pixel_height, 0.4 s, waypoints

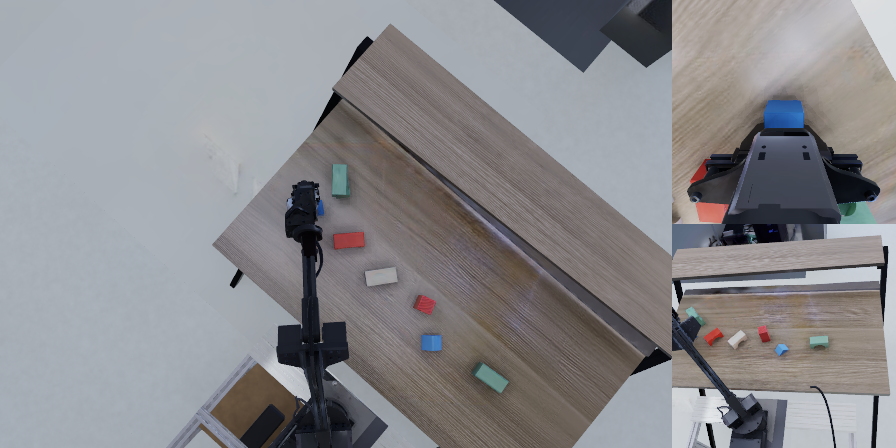R -57 1164 155, 1 100 0, -16 0 99, 29. Camera 1184, 0 99 11, 100 0 0

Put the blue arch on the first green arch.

R322216170503512500471
